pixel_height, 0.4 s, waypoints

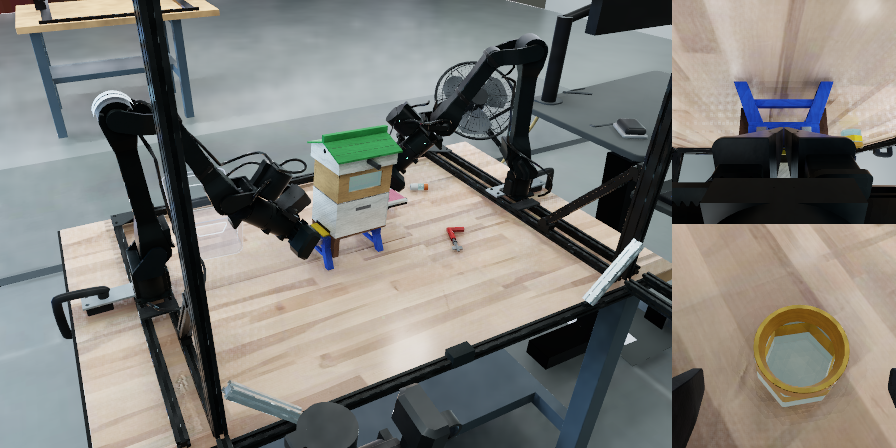R 92 670 1292, -70 71 3, 3 -1 100, 74. L -56 667 1031, 65 64 41, -54 0 84, 0. Camera 731, 0 52 85, 100 0 0

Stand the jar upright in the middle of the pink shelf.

R360191035499501500492 L311237064500500500501
